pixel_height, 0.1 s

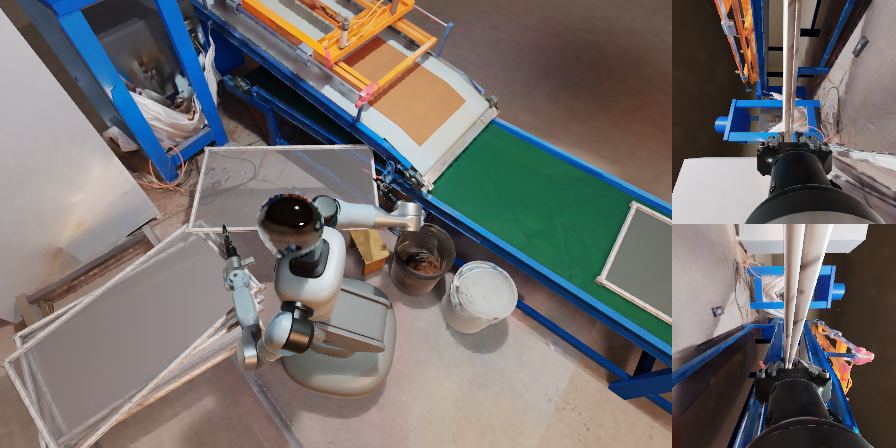R 199 1429 1134, -59 0 81, 1 -100 0, 19. L -530 1431 851, -37 2 93, 1 100 -2, 27. Camera 1947, 0 85 52, 100 0 0

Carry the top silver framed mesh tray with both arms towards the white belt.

R374181518500500500481 L225226526502501501473
